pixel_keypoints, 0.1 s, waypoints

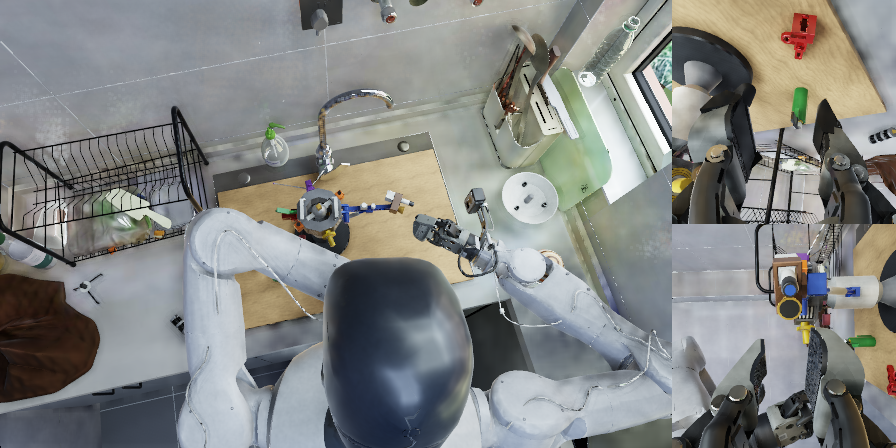R 188 -7 1076, -87 -45 18, 2 35 94, 28. L 15 159 1104, -26 6 96, -39 90 -17, 37. Camera 1243, -1 -32 -95

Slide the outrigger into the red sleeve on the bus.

R630532500583489497580502503 L521611543500626535511590540
